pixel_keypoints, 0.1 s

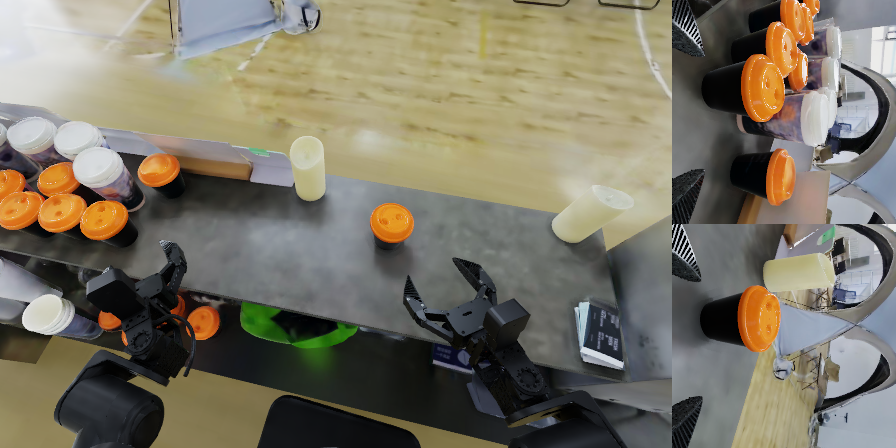R 174 72 645, -34 -67 66, 93 -32 16, 95. L -400 50 665, -52 -59 62, 84 -48 25, 95. Camera 678, 0 -48 -88

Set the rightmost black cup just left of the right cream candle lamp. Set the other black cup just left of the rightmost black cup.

R611623526550564519600534523 L294602502313517501256560500
